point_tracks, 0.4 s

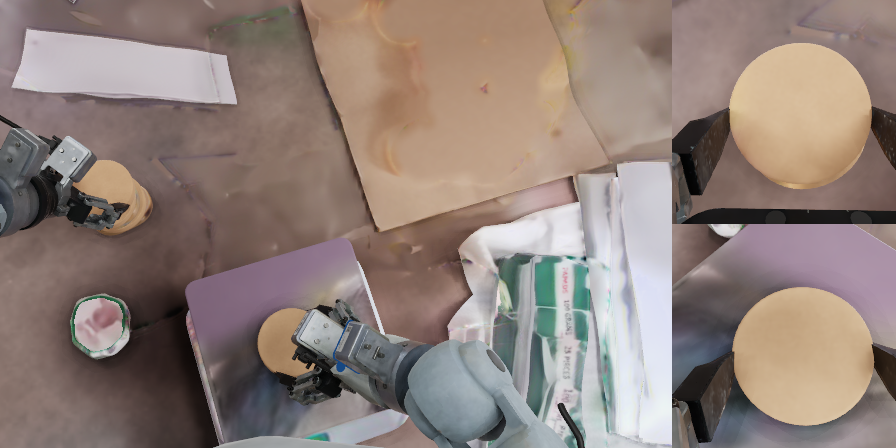R -53 148 1068, -57 -4 82, 45 -85 27, 83. L -321 -47 1181, 27 -11 96, 82 55 -17, 84. Camera 1192, 0 -30 -96
0: (350.3, 359.9, 0.970)
1: (274.2, 380.5, 1.054)
2: (312.2, 306.8, 1.082)
10: (51.3, 196.8, 1.066)
11: (131.9, 210.7, 1.172)
12: (73.6, 169.8, 1.190)

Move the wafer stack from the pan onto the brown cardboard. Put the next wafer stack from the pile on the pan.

0: (350.4, 356.3, 0.947)
1: (275.4, 372.3, 1.033)
2: (308.9, 307.7, 1.057)
10: (45.0, 191.3, 1.044)
11: (123.2, 202.8, 1.151)
12: (73.0, 167.6, 1.166)
